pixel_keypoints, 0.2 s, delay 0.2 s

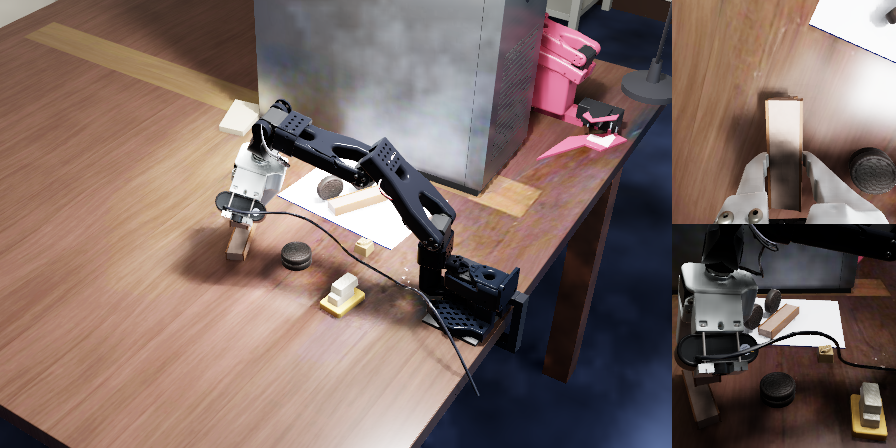R -122 -32 1280, -19 64 74, 95 31 -2, 24. Camera 833, 0 -79 -62

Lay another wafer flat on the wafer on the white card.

R454325506431408511456428505
